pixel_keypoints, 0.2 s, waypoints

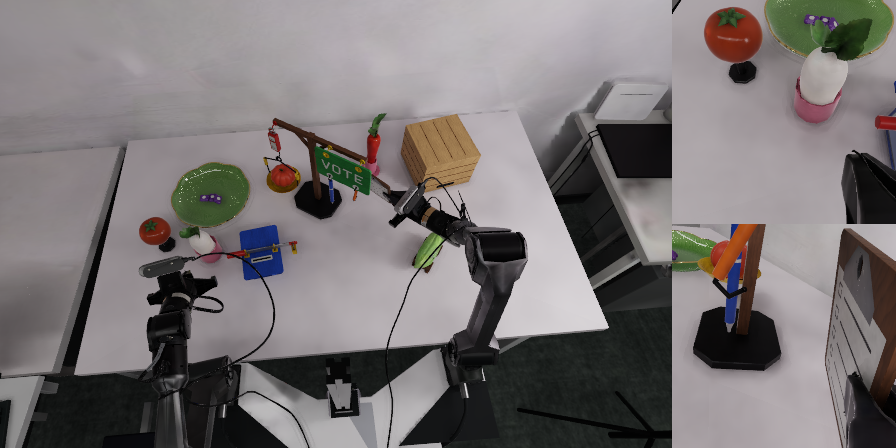R 148 -85 1085, -69 -47 55, 63 -77 13, 5. L -346 122 893, -21 -30 93, 96 -25 14, 0. Camera 1034, -3 -49 -87

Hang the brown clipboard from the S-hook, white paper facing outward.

R580490519542470514545465516 L345615500
